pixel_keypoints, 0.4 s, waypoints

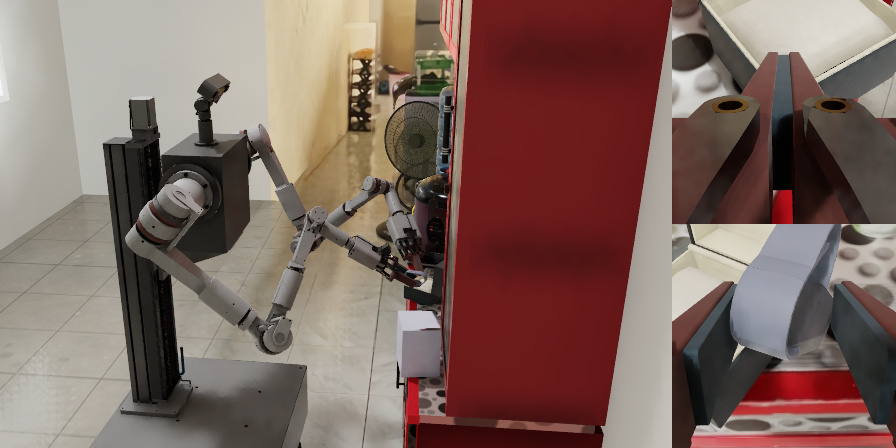R 208 152 1929, 86 50 10, -11 37 -92, 37. L 246 137 2044, 26 79 -55, -95 11 -29, 0. Base. Head 0 35. Camera 884, 0 -94 -34

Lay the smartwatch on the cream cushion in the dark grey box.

R536541507570564513573574520 L570520500 E500500
